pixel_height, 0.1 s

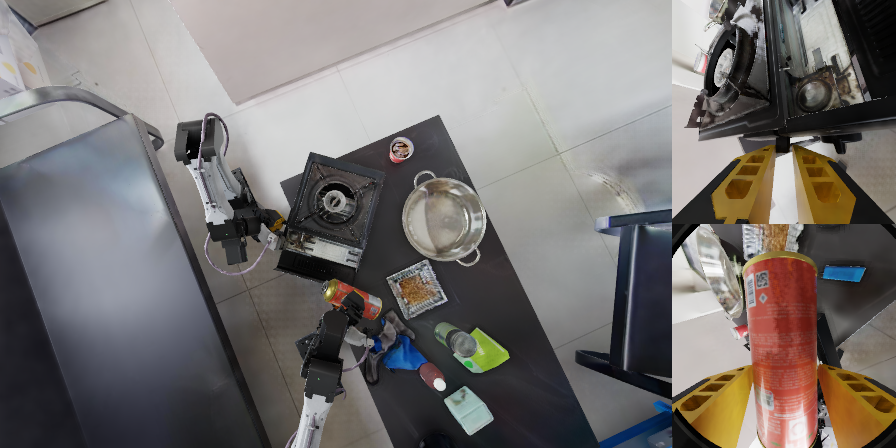R 46 1020 -112, 32 77 56, -55 63 -55, 65. L -162 1146 124, 72 66 20, -31 57 -76, 15. Camera 1217, 1 99 10, 100 -1 0

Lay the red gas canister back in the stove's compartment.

R343281201481492478459 L280222070500500500496
